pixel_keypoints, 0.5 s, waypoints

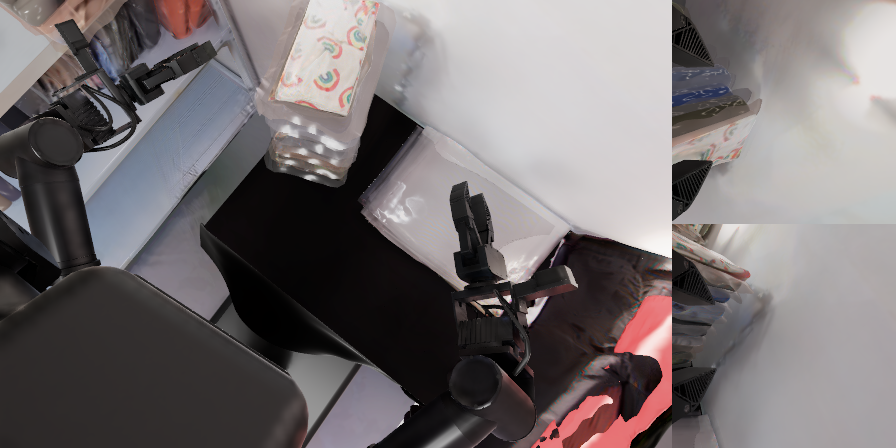R 236 -55 711, -2 -91 41, 67 29 68, 56. L -237 -325 736, 77 -58 27, 52 32 -79, 82. Camera 1044, 0 -18 -98

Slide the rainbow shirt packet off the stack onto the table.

R605420520587338560591361531 L351308553398233541401266541
